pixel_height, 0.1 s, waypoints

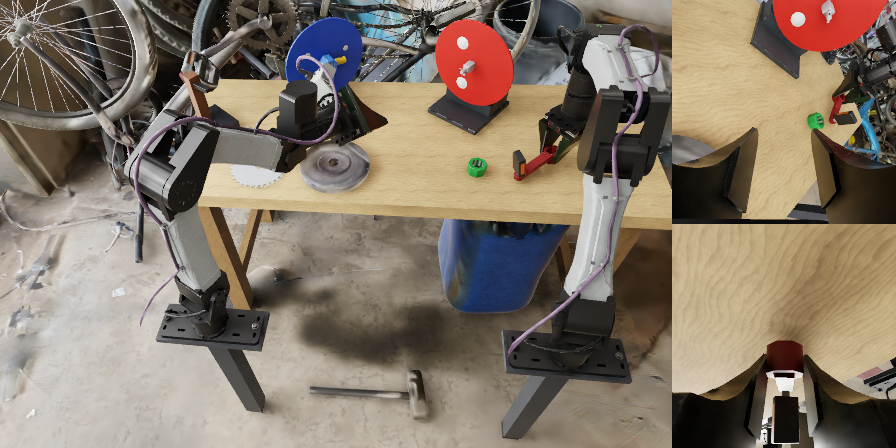R 416 755 775, 5 100 -3, 48 -5 -88, 32. L 36 680 808, 75 18 64, 55 -71 -44, 52. Camera 1332, -5 78 62, 100 6 0

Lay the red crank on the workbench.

R548158569503498506468 L373124650500500500501
